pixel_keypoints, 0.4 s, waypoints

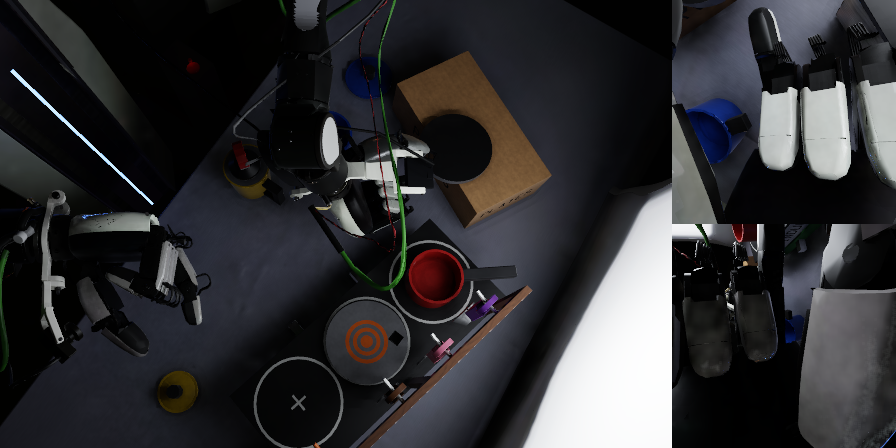R -189 117 613, 30 72 63, -86 48 -15, 45, tips 44 106 70, 47 36 76, 22 74 7, 36 73 -8, 46 74 -26. L 110 -81 765, 48 -65 58, -8 63 77, 43, tips 47 -102 67, 47 -33 71, 24 -71 8, 36 -69 -6, 50 -67 -21. Camera 833, 0 -28 -96

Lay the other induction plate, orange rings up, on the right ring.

R272547500356636500307678501t500500500i500500500 L519511603577444542583420536t500500500i500500500
